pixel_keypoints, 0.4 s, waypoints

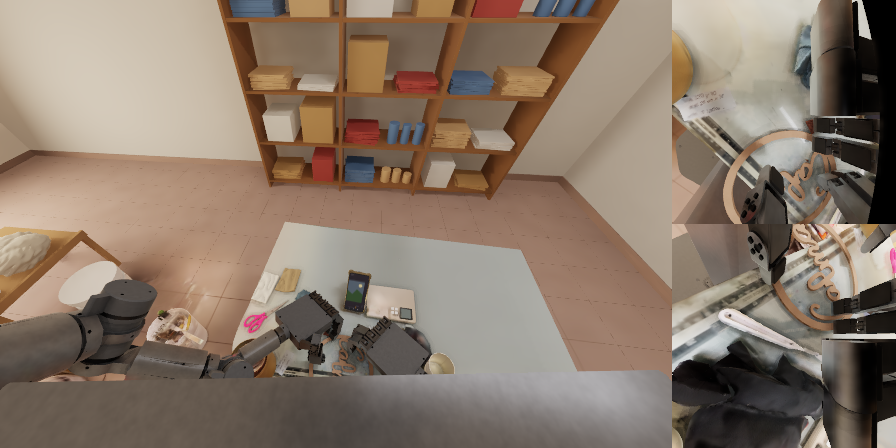R 103 443 705, -15 74 66, -1 67 -75, 91, tips -105 -28 156, -156 -123 150, -136 -146 145, -51 -80 42, -34 -101 42. L -46 388 731, 2 89 46, 11 -46 88, 67, tips -108 46 148, -133 115 147, -113 137 144, -47 84 41, -28 104 40. Base. Camera 840, -1 -68 -74

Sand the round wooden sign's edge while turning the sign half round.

R544693500531687495535743505t500500500i500500501m500500500r500500500l500500500 L483642499486666492482699503t500500500i500500500m500500500r500500499l500500500 B500500500
